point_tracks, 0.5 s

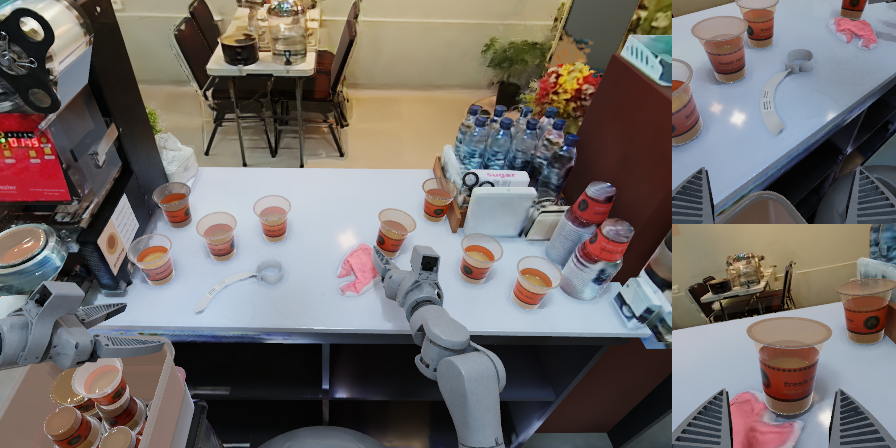R 138 70 971, -9 -37 92, 98 13 15, 89. L -378 197 801, 46 11 88, 77 45 -46, 119. Camera 787, 2 -73 -68
0: (408.3, 279.6, 0.861)
1: (372.7, 251.2, 0.963)
2: (417.3, 256.9, 0.980)
10: (76.2, 334.3, 0.695)
11: (159.9, 347.8, 0.769)
12: (120.1, 306.9, 0.832)

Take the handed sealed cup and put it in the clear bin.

0: (406.9, 275.6, 0.881)
1: (372.2, 248.2, 0.984)
2: (416.2, 254.5, 1.000)
10: (76.1, 334.3, 0.695)
11: (160.0, 348.1, 0.769)
12: (119.9, 306.8, 0.833)
